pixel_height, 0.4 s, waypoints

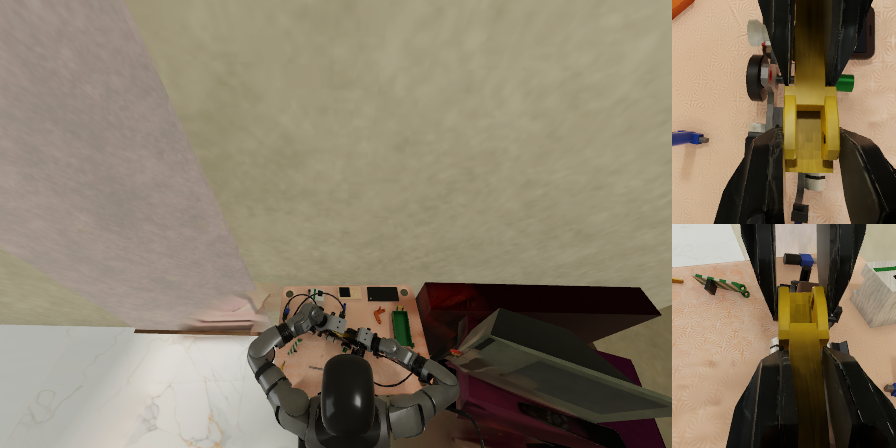R 64 1028 314, -88 33 35, 33 -12 94, 15. L 26 1019 326, 54 84 -8, -32 12 -94, 24. Camera 1145, 2 77 64, 100 -2 0

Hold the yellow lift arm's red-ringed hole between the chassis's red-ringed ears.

R347336117500499500511 L337331126500500500476
